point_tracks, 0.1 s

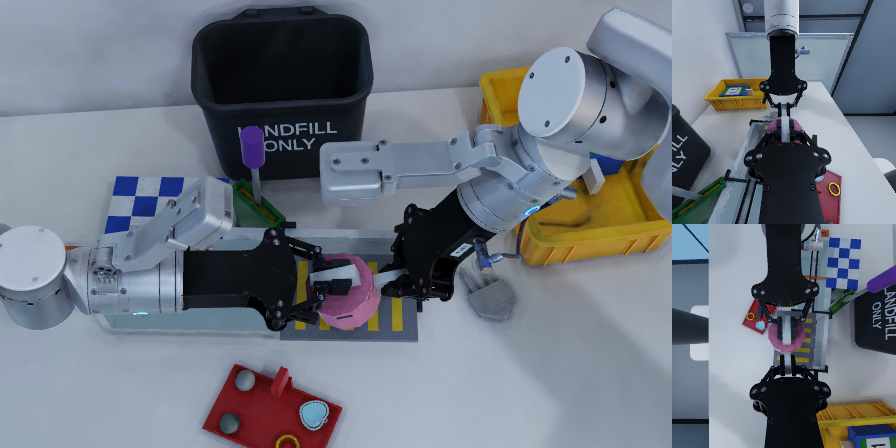R 54 51 670, -47 50 73, -10 -85 52, 10. L 0 48 653, 98 0 19, 10 85 -52, 12. Camera 744, 0 -51 -86
0: (473.8, 212.5, 0.583)
1: (397.3, 293.9, 0.662)
2: (392.7, 265.1, 0.678)
10: (200.0, 278.5, 0.630)
11: (337.5, 293.0, 0.645)
12: (334.0, 261.6, 0.662)

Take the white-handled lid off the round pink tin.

0: (474.6, 219.6, 0.580)
1: (396.1, 291.2, 0.665)
2: (394.1, 271.6, 0.675)
10: (200.7, 284.1, 0.627)
11: (337.8, 286.6, 0.648)
12: (334.5, 267.1, 0.659)
